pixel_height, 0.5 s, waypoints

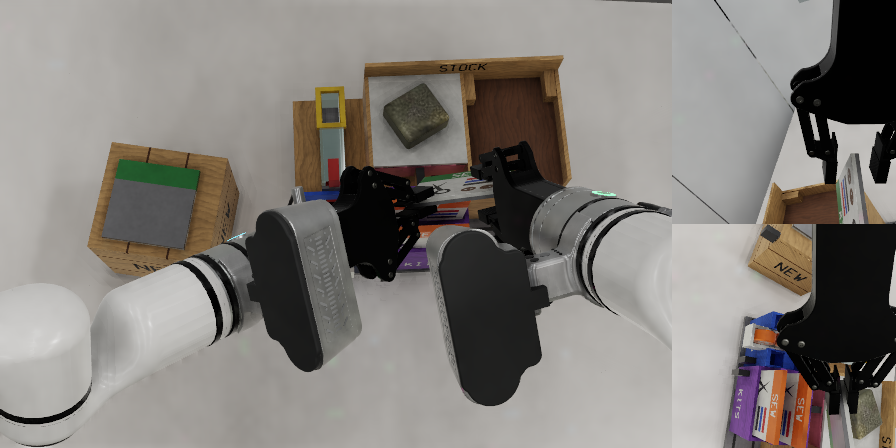R 119 640 211, -19 87 46, -20 -50 84, 28. L 67 669 214, 73 49 47, 20 50 -84, 6. Camera 905, 0 96 28, 100 0 0

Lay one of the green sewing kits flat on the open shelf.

R488192259500500500472 L419201237500500500494
